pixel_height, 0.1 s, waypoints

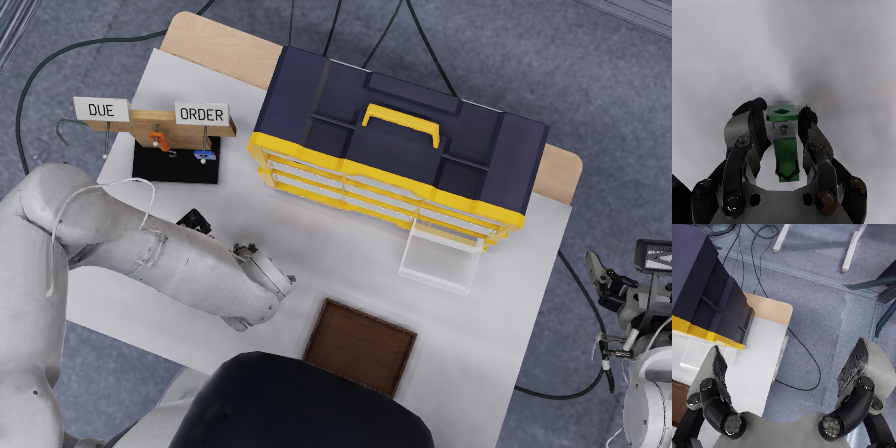R 399 1055 121, 7 56 83, 100 0 -8, 120. L -183 1350 146, -27 92 29, 73 0 68, 31. Camera 1376, 0 99 15, 100 0 0

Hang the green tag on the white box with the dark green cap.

L234265026500501500469
